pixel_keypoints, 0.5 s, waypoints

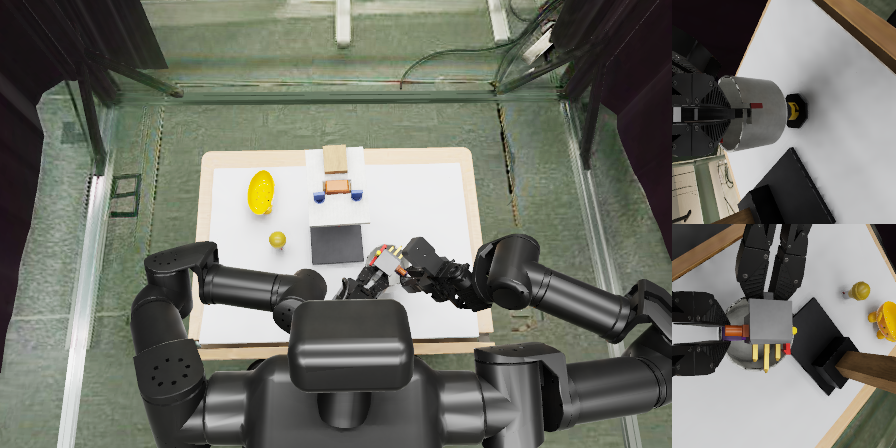R 172 124 1197, -34 6 94, 62 -74 27, 16. L 100 120 1194, 43 -29 86, -78 -59 19, 12. Camera 1334, 1 -34 -94

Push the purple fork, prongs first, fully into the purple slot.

R597578501568579503573570499 L524609499541574498547583499
